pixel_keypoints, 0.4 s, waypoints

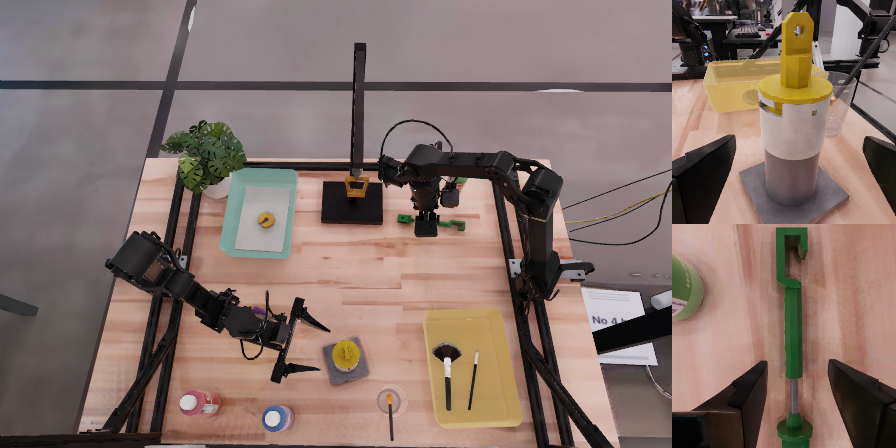R 250 -20 1087, 31 44 84, -13 90 -43, 36. L -35 273 889, 96 29 5, -25 88 -41, 79. Camera 1025, -1 -43 -90

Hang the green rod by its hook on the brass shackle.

R588464528594485524594508528 L432663500478723499490651502
